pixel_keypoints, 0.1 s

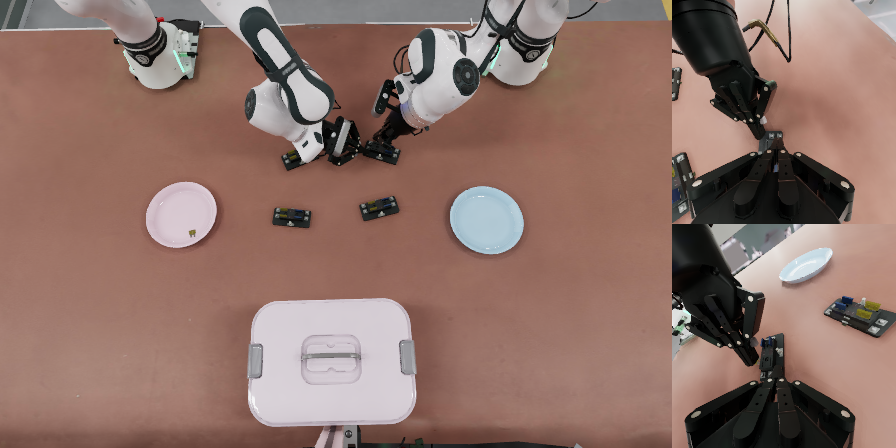R 75 -201 1150, 77 18 62, -30 95 10, 1. L 115 -236 1134, -41 15 90, 34 -89 30, 3. Camera 1034, -2 -35 -94

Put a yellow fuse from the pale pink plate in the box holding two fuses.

R494372502528387502526398502 L565350506541371504540378506
